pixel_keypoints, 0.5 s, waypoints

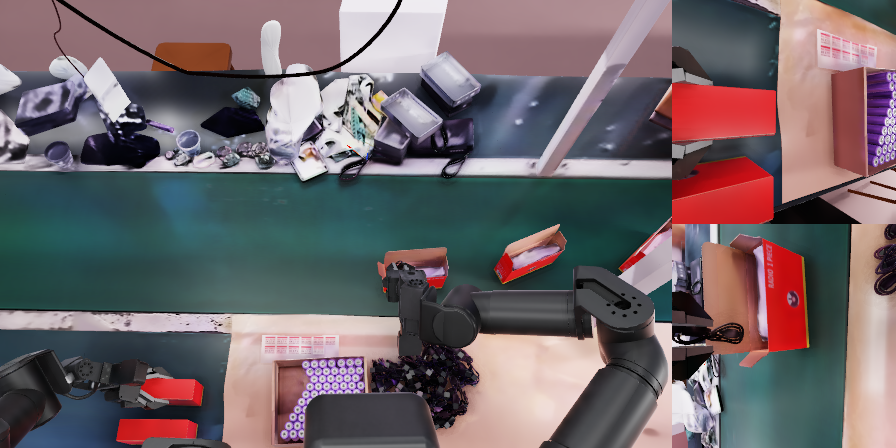R 141 102 1211, -3 -25 97, -100 2 -2, 17. L -382 367 1205, 61 38 70, -3 89 -46, 44. Camera 1304, -1 -45 -90

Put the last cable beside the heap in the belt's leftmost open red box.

R569597503568565502554567502 L281733500326767501331727499
